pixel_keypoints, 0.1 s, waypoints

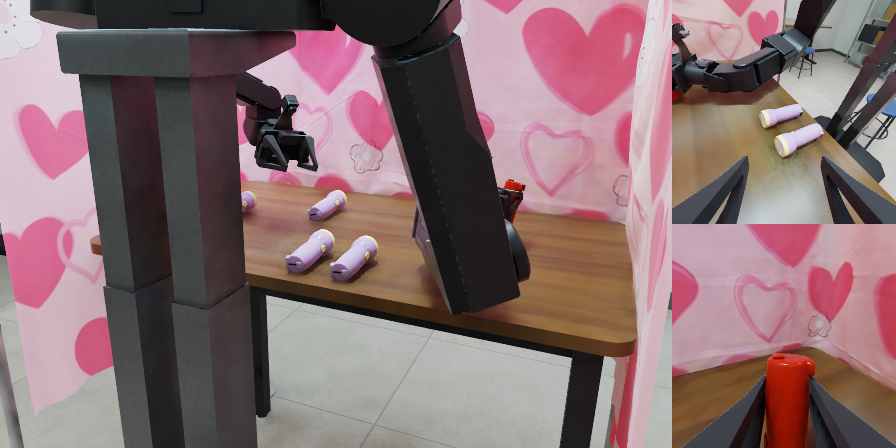R 336 -55 1112, 77 -29 56, 63 24 -74, 36. L -71 -113 1118, 50 56 -66, -82 6 -57, 65. Camera 377, 0 -95 -30

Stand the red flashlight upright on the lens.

R629487497659458496680466500 L437372500443414499483413502
